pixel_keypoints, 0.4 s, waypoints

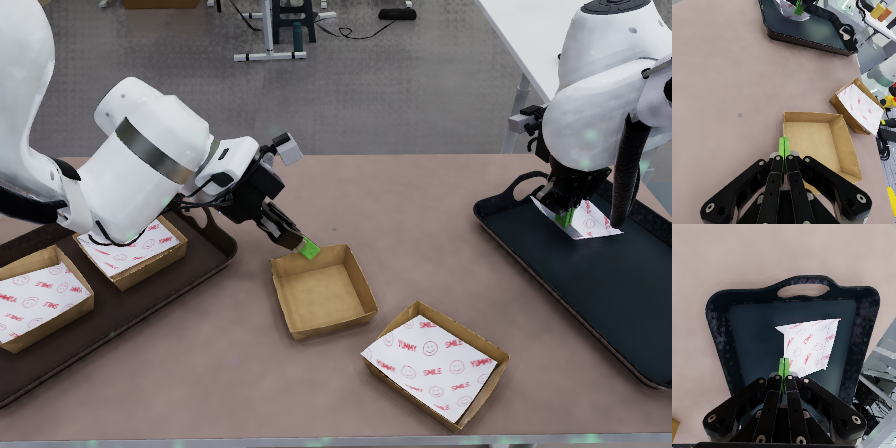R 367 -11 781, 18 69 70, 90 -40 17, 2. L -43 40 758, 69 59 42, 26 33 -91, 2. Camera 564, 0 -75 -66

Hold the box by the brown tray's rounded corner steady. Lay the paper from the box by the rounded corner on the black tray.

R727425516707516513727500516 L414469500474541503471535497
